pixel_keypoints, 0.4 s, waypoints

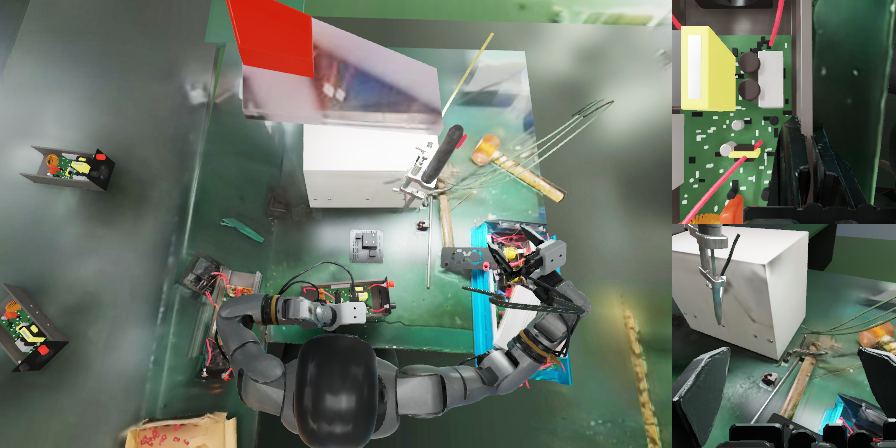R 365 29 813, -43 -72 55, 90 -40 18, 82. L 33 245 998, 51 24 83, 8 95 -32, 2. Camera 1061, 1 -31 -95

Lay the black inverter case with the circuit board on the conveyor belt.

L476643412510641416509632413
